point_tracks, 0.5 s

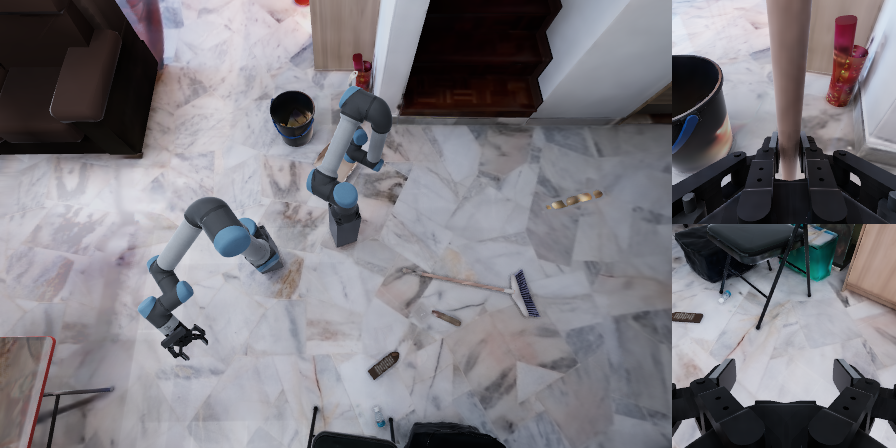R -580 530 1429, 50 76 42, -76 61 -21, 85. L 80 -628 2050, -19 -59 78, 97 -24 5, 16. Camera 2149, 0 -32 -95
0: (177.4, 332.8, 1.379)
1: (207.8, 342.2, 1.440)
2: (186.6, 359.5, 1.418)
10: (353.9, 126.7, 1.956)
11: (352.3, 118.6, 2.051)
12: (346.4, 120.0, 2.050)

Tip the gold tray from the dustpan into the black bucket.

0: (177.4, 332.8, 1.379)
1: (207.8, 342.2, 1.440)
2: (186.5, 359.5, 1.418)
10: (353.9, 126.9, 1.959)
11: (355.8, 117.8, 2.054)
12: (343.0, 120.9, 2.051)
